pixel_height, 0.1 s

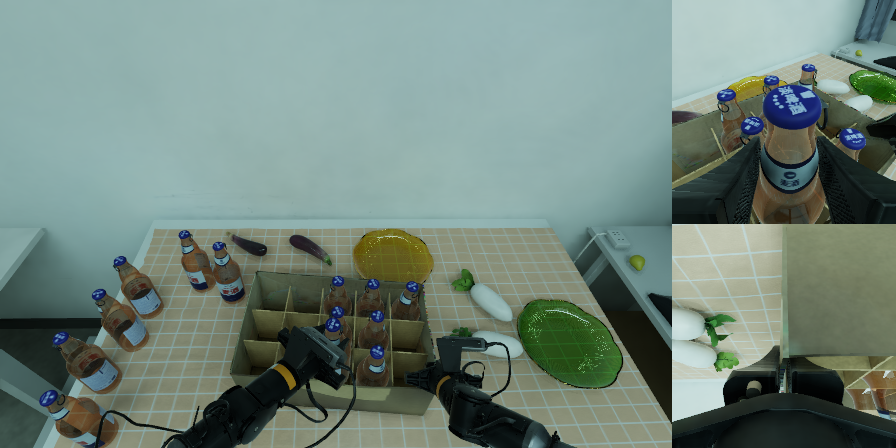R 216 757 323, 3 77 63, -100 0 5, 4. L 2 643 334, 60 35 72, 77 0 -64, 42. Camera 905, 1 71 71, 100 -1 0

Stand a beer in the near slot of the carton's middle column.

R434368148500500500496 L334351208499501501458
